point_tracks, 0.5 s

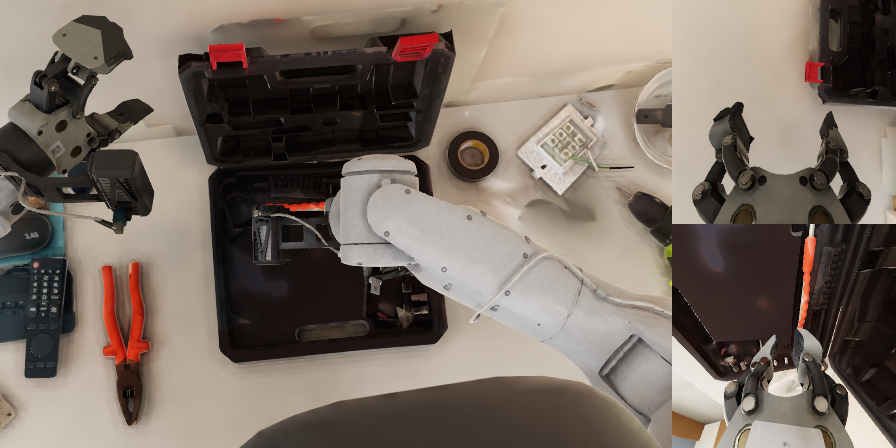R 13 2 964, -13 6 99, -3 -100 5, 21. L -191 -144 696, 64 -68 35, 3 48 88, 96. Camera 1020, 0 -24 -97
0: (360.9, 219.8, 0.846)
1: (346.2, 241.6, 0.963)
2: (345.3, 209.7, 0.966)
10: (27.9, 152.7, 0.654)
11: (145.7, 107.7, 0.747)
12: (111.8, 24.7, 0.645)

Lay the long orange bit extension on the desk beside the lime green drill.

0: (324.2, 176.4, 0.859)
1: (324.0, 216.0, 0.972)
2: (324.4, 185.6, 0.981)
10: (-32.0, 169.9, 0.653)
11: (92.5, 122.8, 0.746)
12: (51.2, 42.0, 0.646)
